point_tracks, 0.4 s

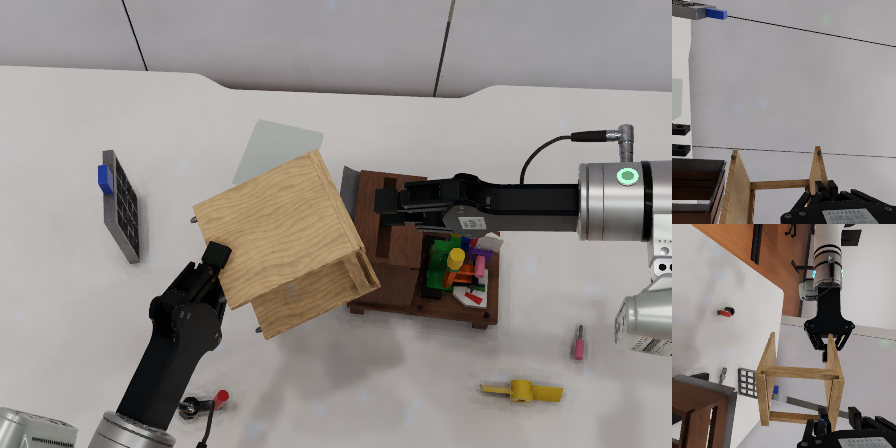R 46 -13 556, -96 -1 29, -27 -28 -92, 26. L -92 26 561, 37 -88 29, -18 -38 -91, 6. Camera 776, 0 -46 -89
0: (556.0, 208.4, 0.521)
1: (400.6, 216.5, 0.577)
2: (388.9, 198.3, 0.534)
10: (150.9, 402.5, 0.526)
11: (213.8, 251.7, 0.550)
12: (224.6, 262.7, 0.573)

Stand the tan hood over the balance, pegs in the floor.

0: (537.7, 211.1, 0.524)
1: (383.1, 218.8, 0.577)
2: (371.9, 197.1, 0.534)
10: (152.9, 407.3, 0.527)
11: (216.6, 257.1, 0.550)
12: (225.8, 265.3, 0.568)
